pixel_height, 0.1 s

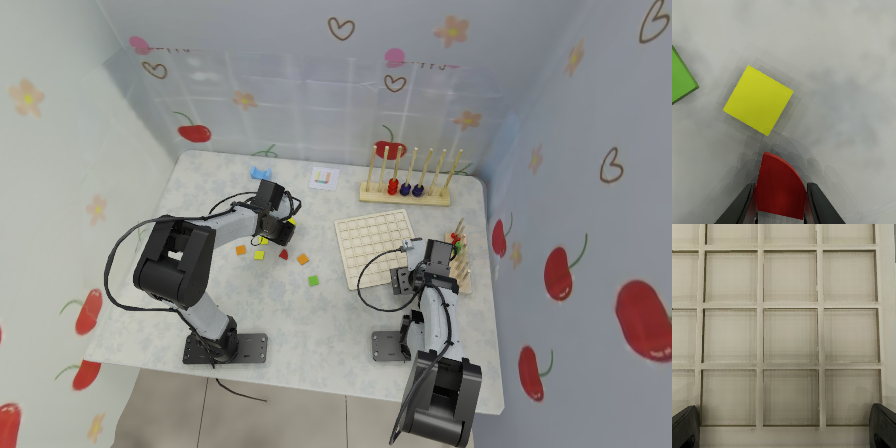R 190 895 357, -11 86 49, 98 1 20, 79. L -158 889 483, 18 93 34, 88 1 -48, 24. Camera 914, -1 87 50, 100 1 0

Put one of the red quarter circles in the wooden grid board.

R408279009494502502501 L285226057503522501495
